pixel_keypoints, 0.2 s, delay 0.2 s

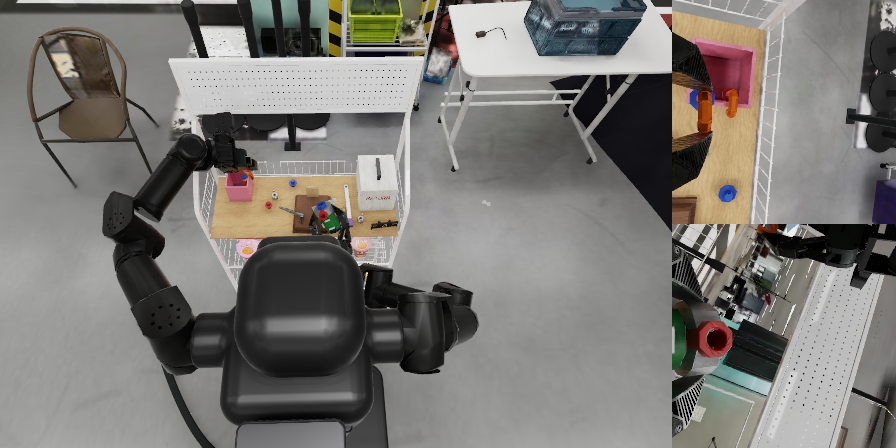R -39 -47 1281, -32 -94 15, 89 -35 -28, 60. L -304 -184 1343, 1 5 100, 99 -11 -1, 35. Camera 1268, 2 -50 -87

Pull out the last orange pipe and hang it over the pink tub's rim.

R500531498482480493493474503 L400411514411418513405419512
